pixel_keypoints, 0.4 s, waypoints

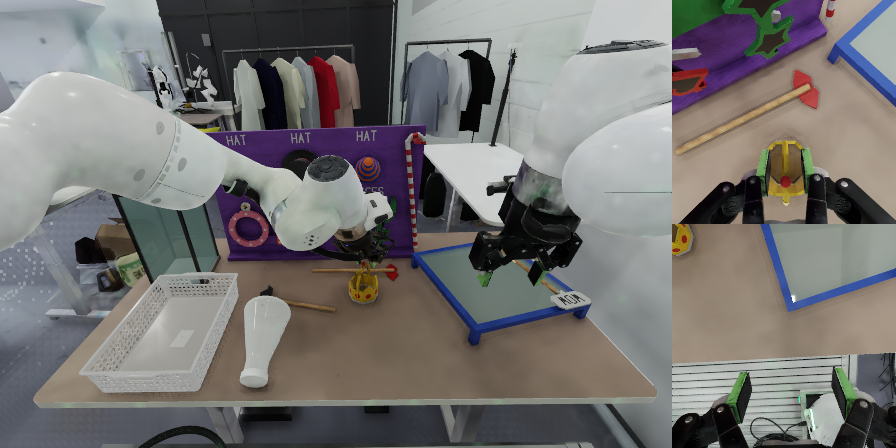R 290 96 503, 4 78 63, 100 -3 -3, 76. L 77 95 769, 27 55 79, 88 20 -44, 30. Camera 558, -4 -87 -48

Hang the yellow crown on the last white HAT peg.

R697503500641586500701584500 L521524513541562509521554513
